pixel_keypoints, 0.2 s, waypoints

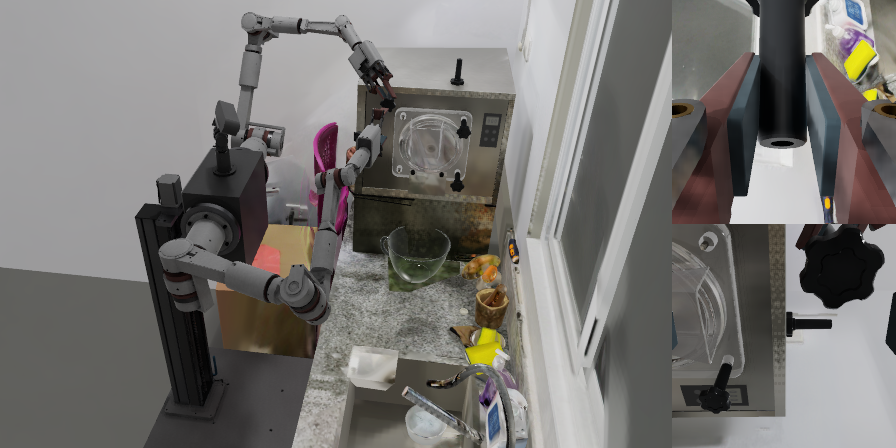R 137 -284 1783, 34 -53 78, 0 -82 -57, 77. L 156 -372 1855, 43 81 -39, -63 58 52, 16. Base. Head 24 24. Camera 1631, 0 -83 -56

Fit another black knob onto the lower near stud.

R536377500547375501549324498 L534267500551314498555308502 B501500500 E498501
